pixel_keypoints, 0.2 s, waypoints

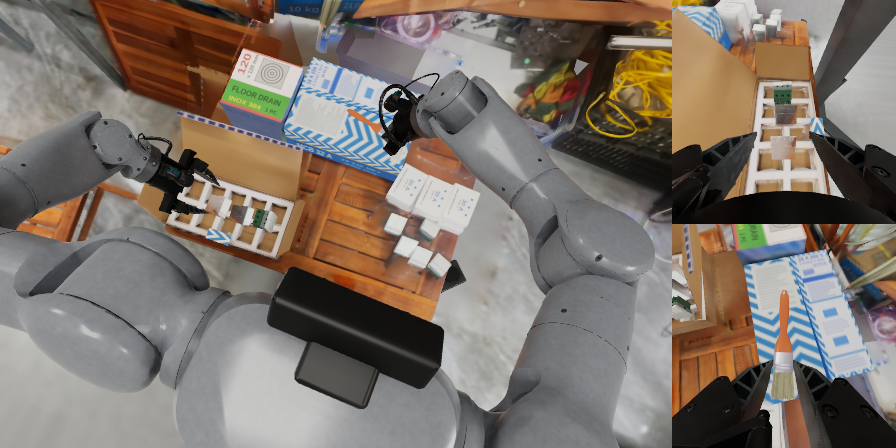R 113 -204 912, -36 -5 93, 56 -81 18, 24. L -286 -60 925, 54 33 77, -30 93 -19, 66. Camera 1021, 1 -21 -98

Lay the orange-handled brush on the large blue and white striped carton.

R578354517547373517552363513 L328427500366489499382432501
